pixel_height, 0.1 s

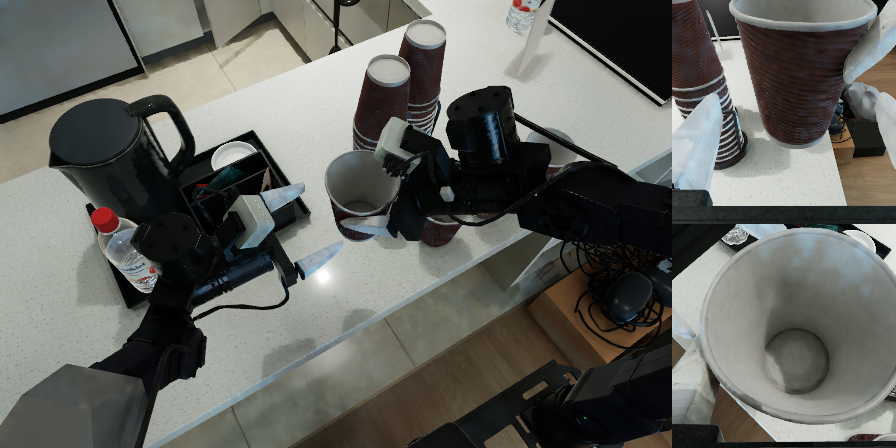R 34 465 314, -81 51 29, 30 -6 95, 82. L -26 483 286, 86 0 50, 50 7 -86, 84. Camera 736, 0 87 50, 100 0 0

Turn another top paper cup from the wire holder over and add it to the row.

R376193255500515501497 L315218253500500500502
